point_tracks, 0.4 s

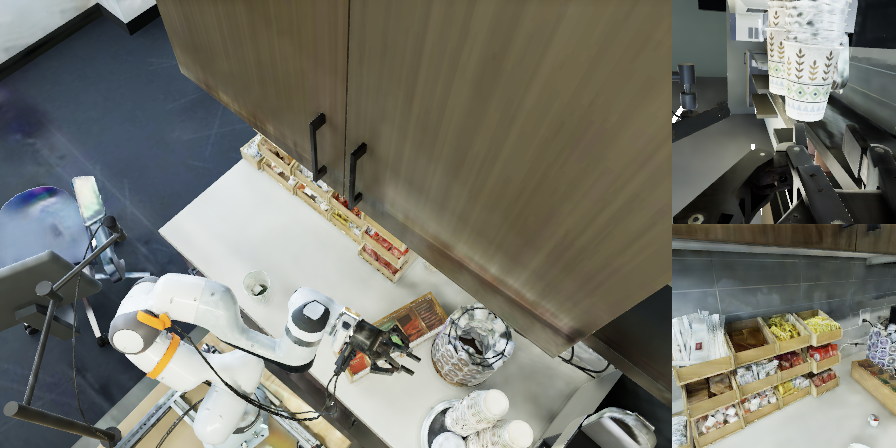R 190 351 1331, 86 47 -21, 51 -74 43, 34. Camera 1722, 0 -46 -89
0: (370.4, 340.6, 1.356)
1: (407.8, 374.6, 1.319)
2: (417.4, 356.1, 1.343)

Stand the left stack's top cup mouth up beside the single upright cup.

0: (407.7, 360.7, 1.365)
1: (447.0, 391.3, 1.299)
2: (456.2, 371.9, 1.320)
